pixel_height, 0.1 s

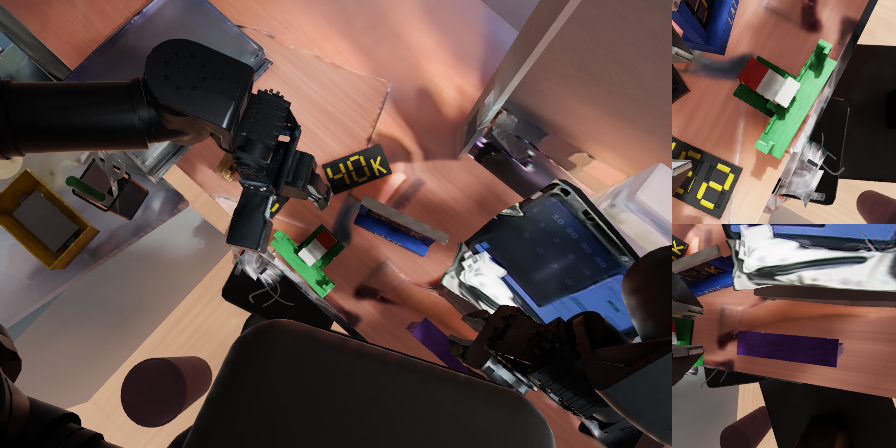R 165 617 -15, -19 97 14, -62 0 -79, 24. L -59 740 196, 14 99 -10, -95 16 26, 71. Camera 853, 0 98 20, 100 0 0

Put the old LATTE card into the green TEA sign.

R468334236500500500501 L279192084508527506501
